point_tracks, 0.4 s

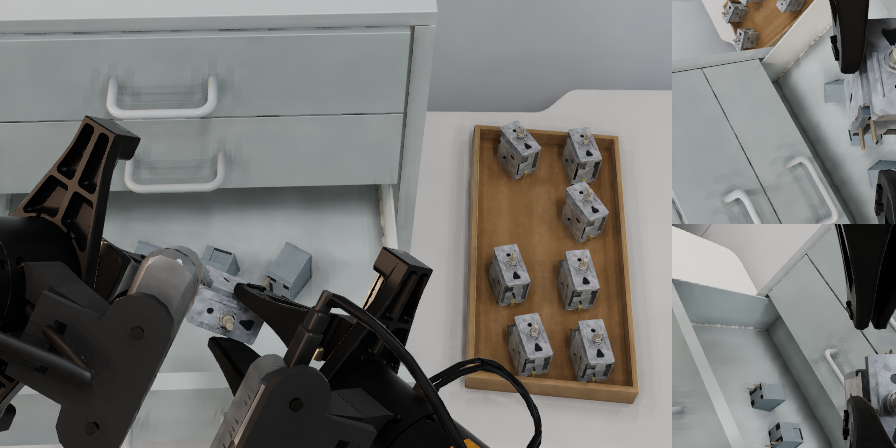R -47 55 552, -65 -44 62, 44 -88 -17, 25. L -104 28 552, 43 2 90, -44 88 19, 3. Camera 765, 1 -60 -80
0: (403.9, 461.0, 0.478)
1: (228.9, 364.7, 0.556)
2: (265.3, 290.4, 0.548)
10: (-32.6, 283.6, 0.443)
11: (128.4, 295.7, 0.554)
12: (146.0, 258.1, 0.550)

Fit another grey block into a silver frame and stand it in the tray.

0: (446.1, 452.9, 0.486)
1: (280.6, 341.1, 0.565)
2: (297.4, 308.8, 0.562)
10: (-65.5, 272.2, 0.439)
11: (91.7, 310.5, 0.552)
12: (132.4, 222.8, 0.543)
